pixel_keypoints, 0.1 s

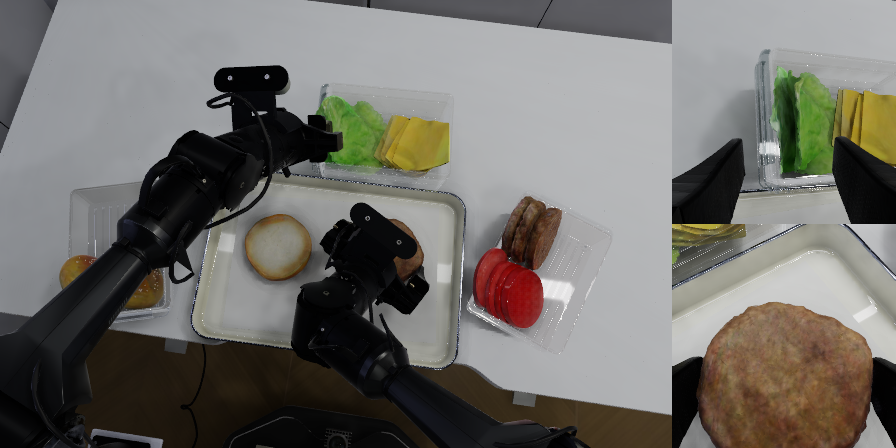R 72 39 726, 40 -27 88, 78 60 -16, 93. L -39 -122 682, 34 -33 88, 94 6 -34, 51. Camera 755, 0 -31 -95

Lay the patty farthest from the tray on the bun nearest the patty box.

R515596522517513517579580516 L428388500497360499444360501
